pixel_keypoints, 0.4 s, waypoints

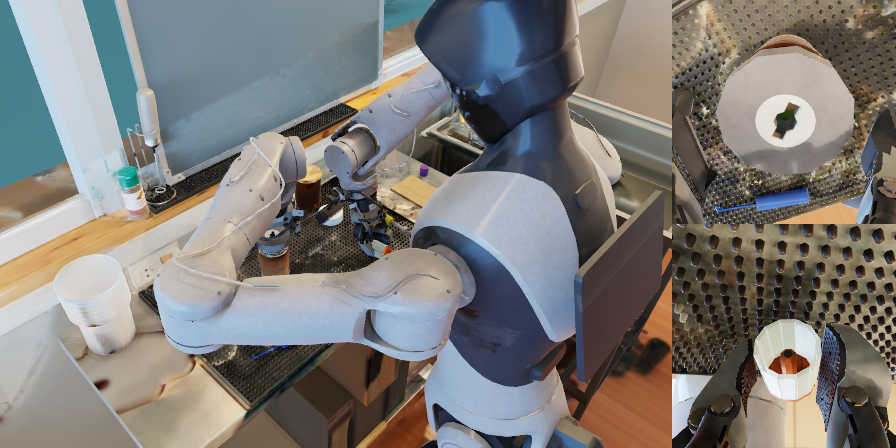R 91 56 1285, 23 85 48, 61 -51 61, 36. L -131 28 1163, -11 55 83, 94 -22 27, 91. Camera 903, 0 -77 -64

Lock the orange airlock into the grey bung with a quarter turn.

R527436449525509468530502452 L436476459465501470408519475
